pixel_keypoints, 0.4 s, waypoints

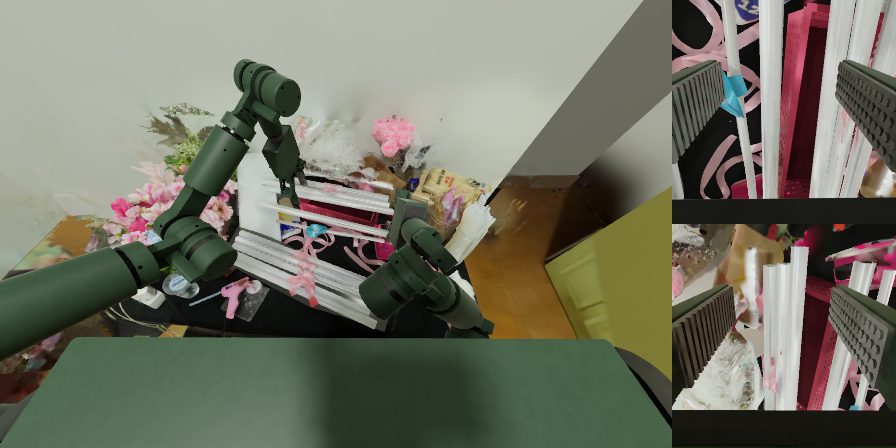R 162 -35 598, 12 -20 97, -15 97 21, 59. L -115 -101 683, 11 46 88, 23 -87 43, 66. Base. Head 0 51. Camera 676, 0 -62 -78

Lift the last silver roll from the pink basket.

R557496682555466649549505648 L453414501468437500460469500 B500500500 E500499
